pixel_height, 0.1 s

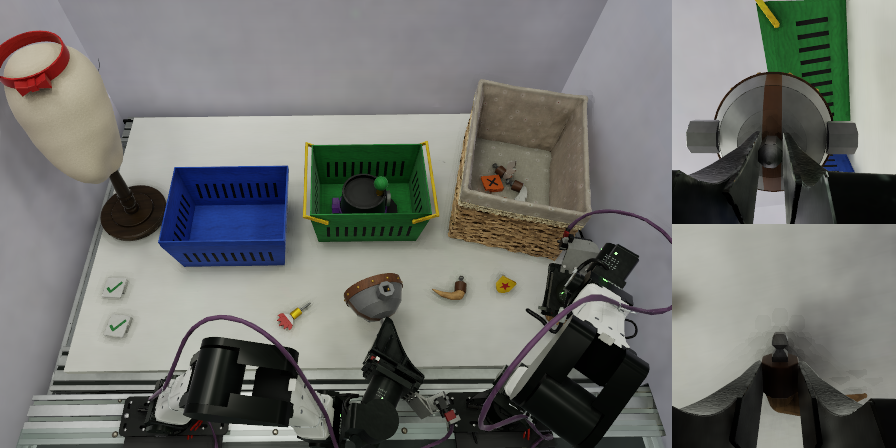R 444 908 369, 11 86 49, 98 -1 -20, 24. L 95 825 291, 47 6 88, -15 99 2, 15. Camera 941, 0 85 53, 100 0 0

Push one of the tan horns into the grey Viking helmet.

R547298069501500506476 L390329116500500500485
